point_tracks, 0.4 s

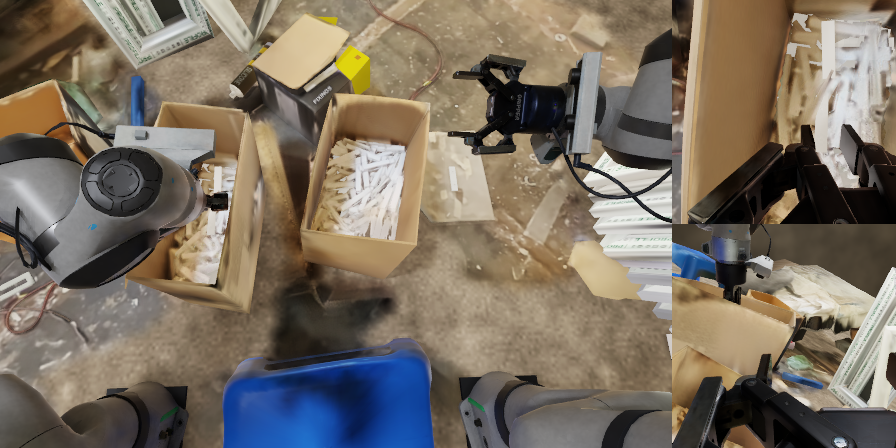R 182 -189 600, -100 -6 -2, 6 -99 -11, 88. L -259 -37 704, -15 1 99, 99 -1 15, 27. Camera 907, 1 -32 -95
0: (525.8, 109.4, 0.602)
1: (447.7, 139.1, 0.606)
2: (454.1, 69.3, 0.594)
10: (180.3, 199.5, 0.585)
11: (209.8, 204.2, 0.707)
12: (183.1, 204.2, 0.700)

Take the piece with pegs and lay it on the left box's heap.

0: (525.5, 109.4, 0.603)
1: (447.5, 139.2, 0.607)
2: (453.9, 69.2, 0.595)
10: (154.1, 185.5, 0.508)
11: (193.9, 195.4, 0.630)
12: (163.7, 195.0, 0.624)
